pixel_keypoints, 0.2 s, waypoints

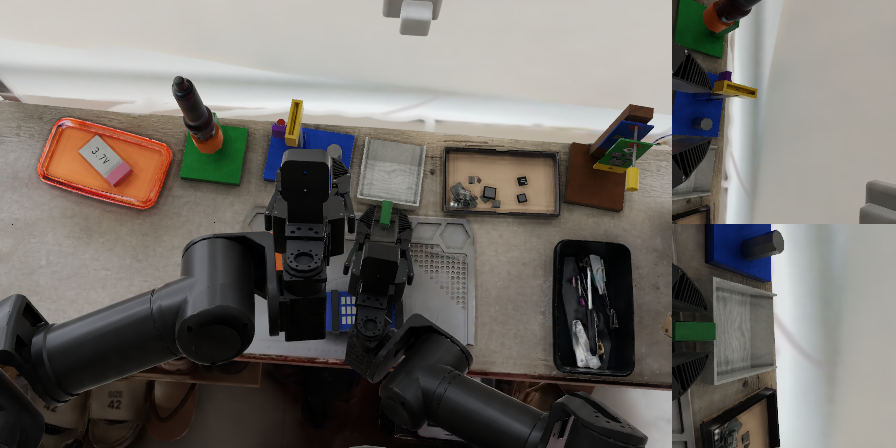R 78 -11 1174, 14 -76 64, 99 15 -4, 33. L -26 -69 949, 3 -60 80, 100 4 -1, 39. Camera 1155, 0 -26 -97

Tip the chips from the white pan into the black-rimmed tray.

R542589482532492484569500484 L474503500504420500454417500
